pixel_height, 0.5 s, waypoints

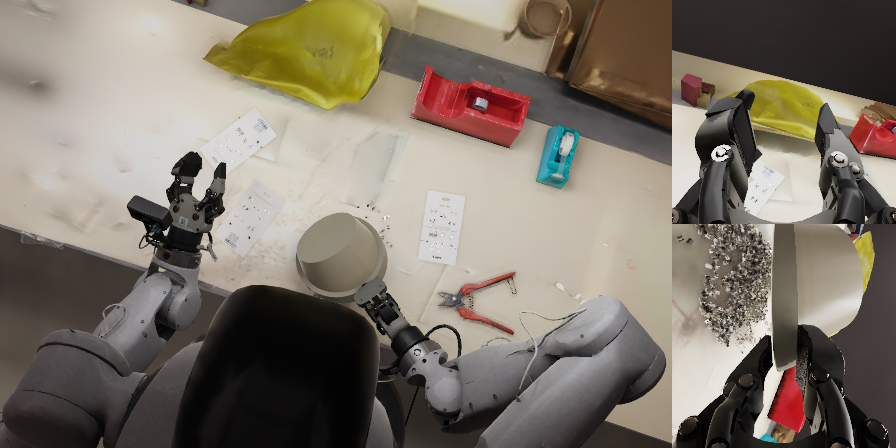R 55 1355 48, -54 45 72, -27 -89 36, 19. L -213 1251 255, 31 -26 92, 88 -29 -38, 44. Camera 1454, 0 99 12, 100 0 0

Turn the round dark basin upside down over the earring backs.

R366294077499501501481 L207163204499500501501
